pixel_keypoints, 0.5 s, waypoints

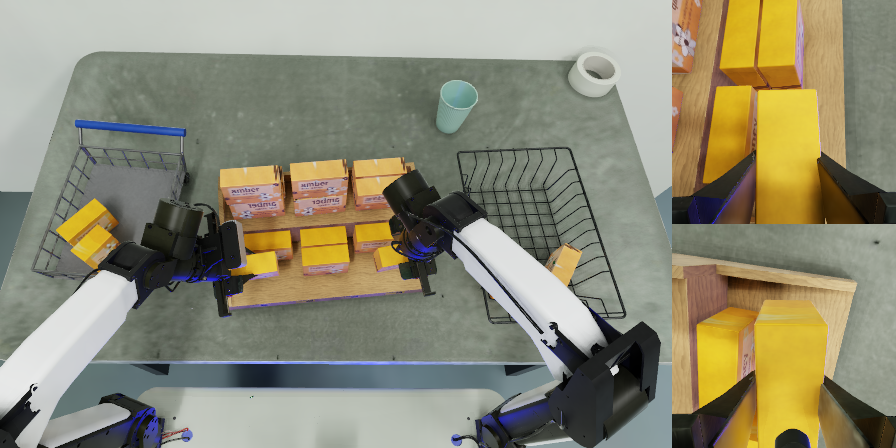R 121 52 818, -7 25 97, 20 95 -23, 33. L -149 71 797, 53 11 84, 18 96 -23, 33. Camera 883, 3 -43 -90

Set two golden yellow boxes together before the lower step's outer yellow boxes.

R568526523554529518557561523 L375558533427577531425545526
